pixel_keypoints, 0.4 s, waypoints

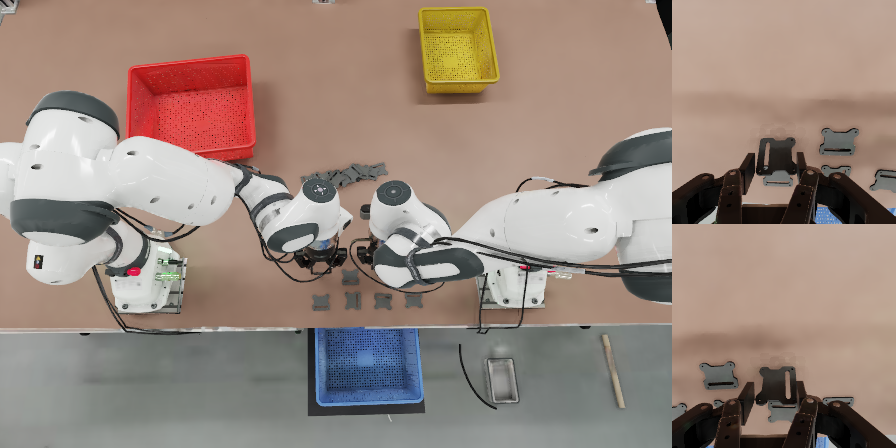R 128 115 1075, 3 51 86, 100 -2 -2, 45. L -40 127 1076, -2 56 83, 100 -3 4, 45. Camera 1128, 0 -30 -95

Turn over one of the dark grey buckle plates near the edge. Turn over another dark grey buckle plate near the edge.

R548516539538568503554567504 L482517530490568498474569499
